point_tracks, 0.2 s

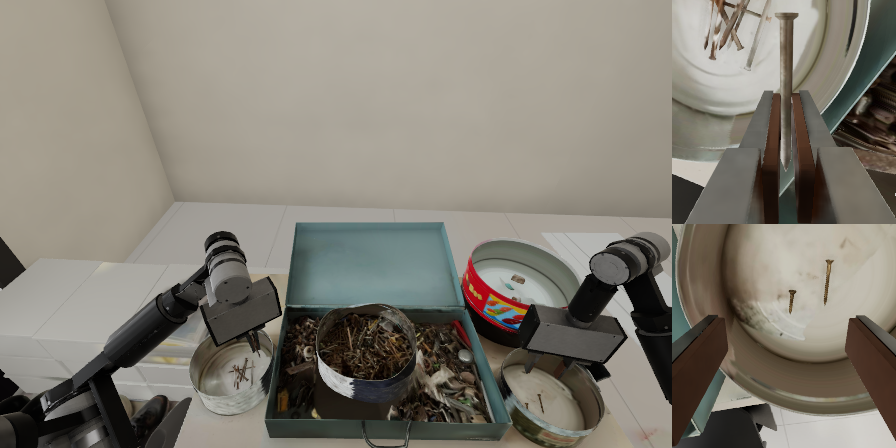R 434 305 669, 1 81 58, 97 13 -19, 50. L -183 273 719, 4 80 60, 85 -34 40, 4. Base. Camera 777, 0 -81 -59
0: (567.1, 334.6, 0.599)
1: (525.4, 366.2, 0.676)
2: (561.9, 373.4, 0.662)
10: (243.5, 311.5, 0.647)
11: (259.8, 342.7, 0.724)
12: (249.6, 348.0, 0.714)
base: (0.000, 0.000, 0.000)

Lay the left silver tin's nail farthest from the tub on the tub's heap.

0: (567.2, 334.7, 0.599)
1: (525.2, 366.3, 0.676)
2: (562.1, 373.5, 0.662)
10: (259.4, 301.1, 0.632)
11: (274.4, 334.4, 0.708)
12: (265.8, 338.6, 0.701)
